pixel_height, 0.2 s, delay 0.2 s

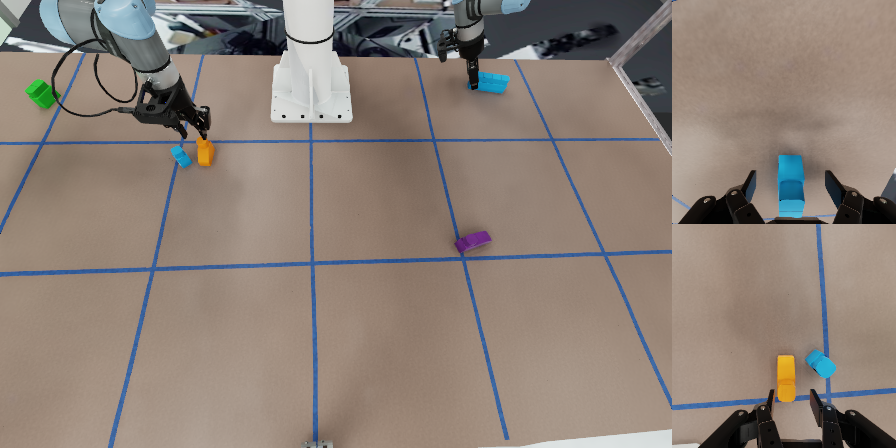R -358 616 537, -1 100 0, -100 -1 3, 50. L 528 679 882, 49 87 -8, 15 1 99, 88. Camera 703, 4 91 41, 100 -5 0

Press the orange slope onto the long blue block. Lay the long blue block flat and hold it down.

R196137082500500500501 L474081024
